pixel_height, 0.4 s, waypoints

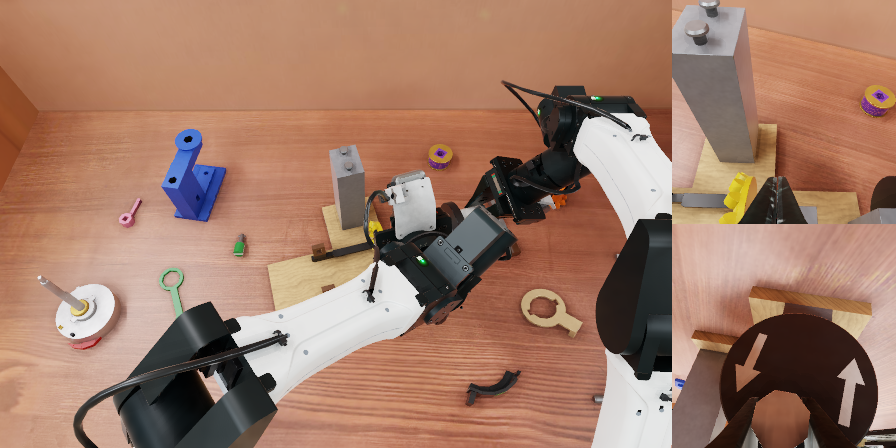R 186 639 375, -58 81 2, 23 18 -96, 21. L 56 584 343, -19 49 85, 97 -3 23, 0. Camera 754, -5 87 49, 100 6 0

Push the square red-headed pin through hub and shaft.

R477212115499501500479 L396217165499501503500
